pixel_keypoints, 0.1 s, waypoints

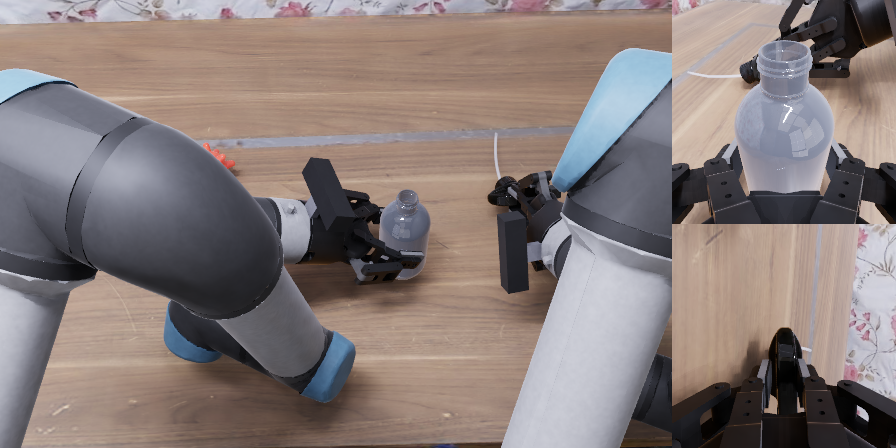R 240 -28 1203, -19 -34 92, -12 -92 -37, 19. L 82 17 1159, 83 5 55, 33 75 -58, 59. Camera 992, 0 -61 -80

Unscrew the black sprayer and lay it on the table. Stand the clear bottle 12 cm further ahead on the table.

R720521505683483501682462507 L485515500571538510559504490
